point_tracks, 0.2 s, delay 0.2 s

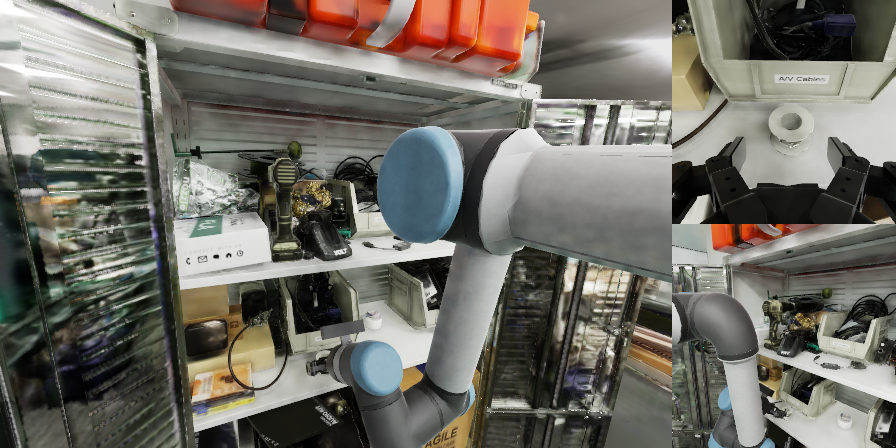R -15 342 672, -29 41 86, 94 -5 34, 72. Camera 527, 2 -98 -20
0: (345.2, 363.0, 0.569)
1: (312.1, 365.8, 0.657)
2: (347.0, 357.6, 0.688)

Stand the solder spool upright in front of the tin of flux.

0: (348.3, 360.4, 0.572)
1: (314.8, 363.1, 0.660)
2: (349.5, 355.1, 0.691)
